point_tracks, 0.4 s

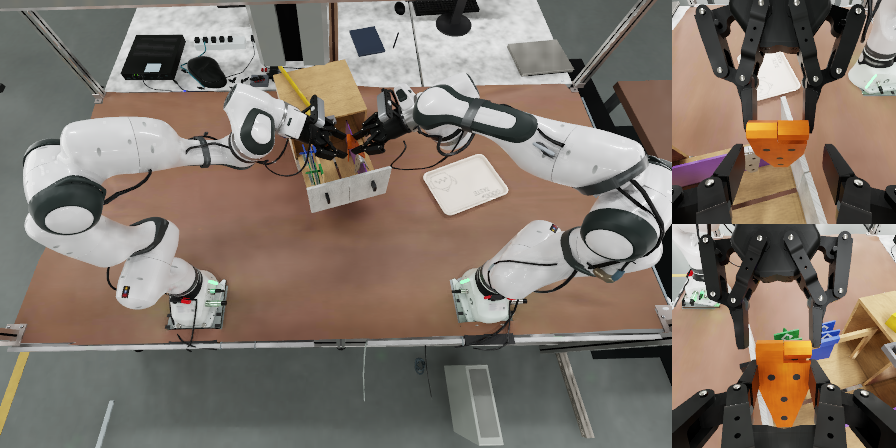R 60 -243 972, -78 27 56, -2 -91 42, 46. L 23 -237 971, 80 21 56, 4 91 -41, 66. Camera 1192, -2 -41 -91
0: (390.0, 126.7, 0.904)
1: (356.1, 153.1, 0.958)
2: (355.1, 135.7, 0.986)
10: (310.2, 131.2, 0.904)
11: (344.2, 157.8, 0.953)
12: (342.8, 134.8, 0.988)

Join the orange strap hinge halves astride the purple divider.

0: (390.0, 126.7, 0.904)
1: (355.8, 147.8, 0.966)
2: (355.4, 141.0, 0.977)
10: (296.0, 124.3, 0.876)
11: (331.7, 152.2, 0.926)
12: (330.7, 128.6, 0.961)
